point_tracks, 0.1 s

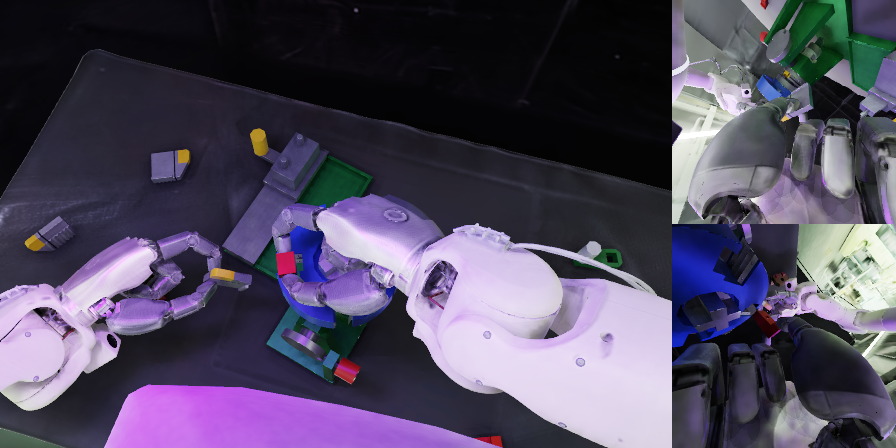R -50 43 575, -71 34 62, 10 92 -39, 19, tips -42 -80 197, -40 -107 198, -21 -75 99, -2 -79 92, 15 -87 82. L -141 63 666, 92 16 36, 4 -95 31, 7, tips -40 89 191, -40 104 193, -20 75 102, 0 77 96, 19 83 84. Camera 796, 0 -40 -92
0: (376.4, 226.7, 0.501)
1: (285.8, 248.4, 0.582)
2: (288.3, 284.7, 0.567)
3: (-0.042, -0.080, 0.197)
4: (-0.040, -0.107, 0.198)
5: (-0.021, -0.075, 0.099)
6: (-0.002, -0.079, 0.092)
7: (0.015, -0.087, 0.082)
10: (106.8, 263.9, 0.622)
11: (217.0, 266.3, 0.670)
12: (214.6, 288.6, 0.661)
13: (-0.040, 0.089, 0.191)
14: (-0.040, 0.104, 0.193)
15: (-0.020, 0.075, 0.102)
16: (0.000, 0.077, 0.096)
17: (0.019, 0.083, 0.084)

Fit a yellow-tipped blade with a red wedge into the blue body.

0: (376.4, 226.6, 0.501)
1: (286.3, 257.0, 0.578)
2: (287.5, 275.7, 0.571)
4: (-0.040, -0.106, 0.198)
10: (106.2, 268.9, 0.625)
11: (217.1, 269.1, 0.663)
12: (215.8, 285.9, 0.657)
16: (0.000, 0.077, 0.095)
